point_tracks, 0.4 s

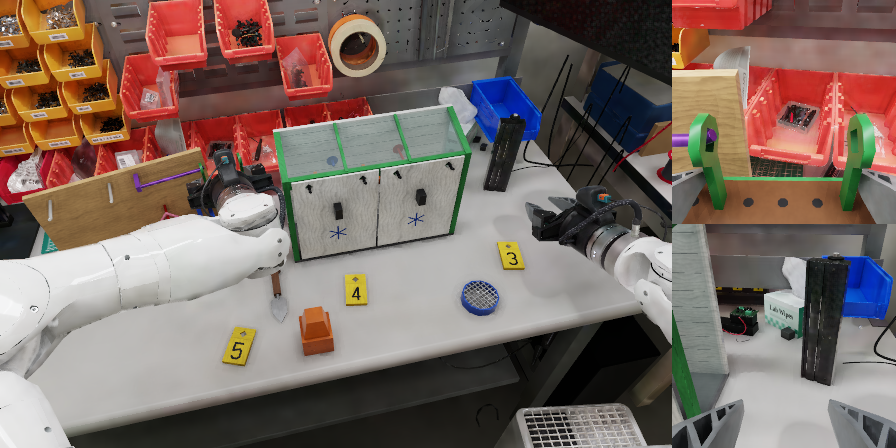R 385 -32 867, -25 -43 87, 96 -22 17, 46. L -213 -89 885, -34 -38 86, 93 -29 24, 77. Camera 774, -3 -69 -73
0: (588.3, 235.7, 0.763)
1: (526.1, 210.6, 0.861)
2: (557.1, 202.9, 0.872)
10: (234.0, 198.1, 0.782)
11: (249.0, 170.6, 0.897)
12: (199.1, 184.2, 0.873)

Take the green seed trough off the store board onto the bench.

0: (588.3, 235.7, 0.763)
1: (526.3, 210.6, 0.861)
2: (556.8, 203.1, 0.872)
10: (234.3, 197.8, 0.778)
11: (244.4, 172.4, 0.889)
12: (214.9, 178.9, 0.879)
